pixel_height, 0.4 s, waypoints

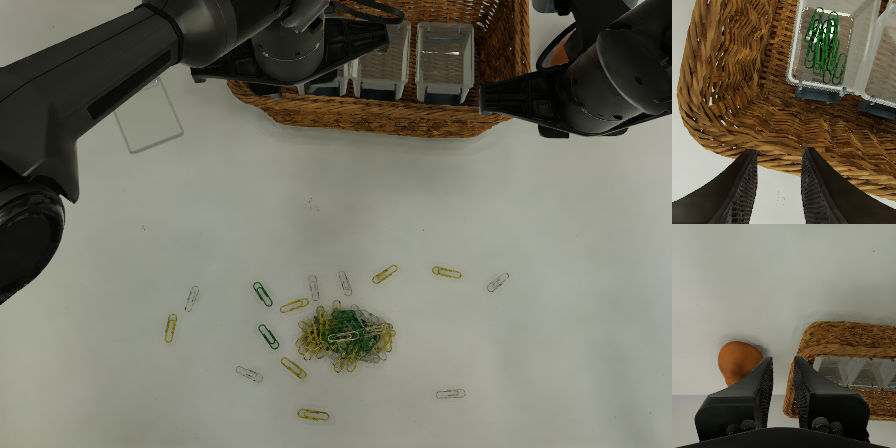R 189 577 374, 0 93 36, -100 0 0, 16. L -47 602 428, -3 96 26, 99 -1 16, 23. Camera 724, -1 91 43, 100 1 0

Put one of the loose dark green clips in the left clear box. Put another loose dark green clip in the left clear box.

R563114148500500500499 L255264069470452491501
